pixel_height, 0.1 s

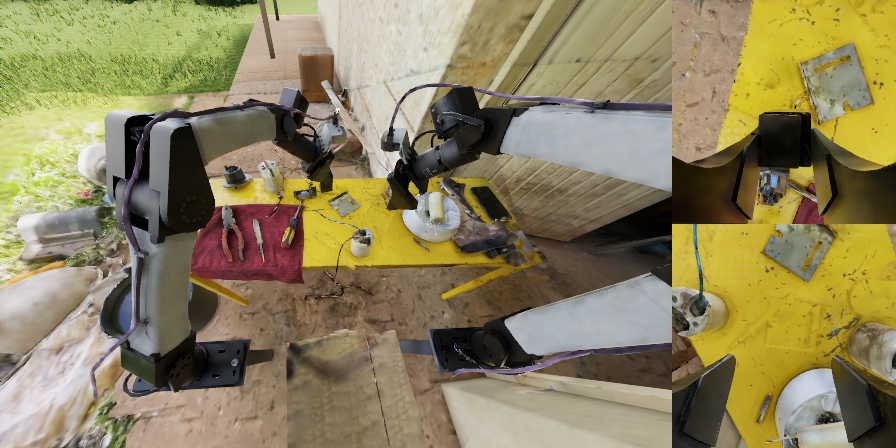R 164 371 342, -60 77 24, 37 0 93, 87. L -25 420 460, 68 70 21, 28 1 -96, 41. Camera 515, 2 84 55, 100 -2 0

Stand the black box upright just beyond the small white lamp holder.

R399187148499495502500 L332177114499499499459
